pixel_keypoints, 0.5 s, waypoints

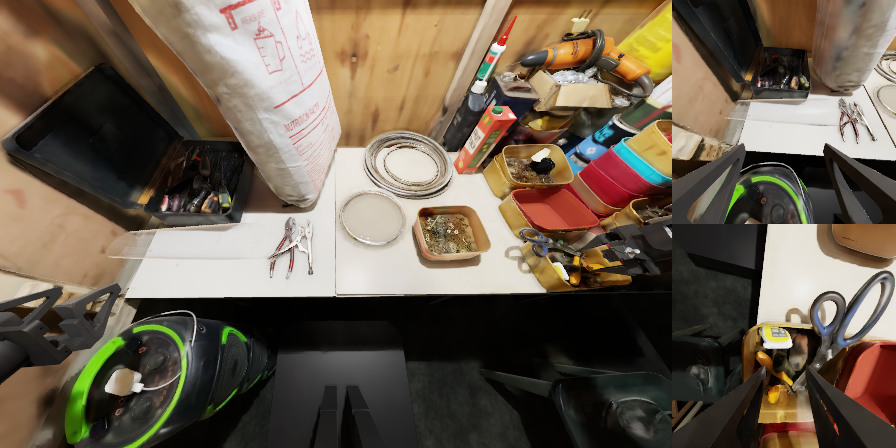R 616 87 486, -17 44 88, -20 -89 41, 46. L -397 109 312, -6 -44 89, 100 -6 4, 88. Base. Camera 576, 0 -50 -87

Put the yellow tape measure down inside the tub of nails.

R824535511763584506735535517 L132735501285600501210607501
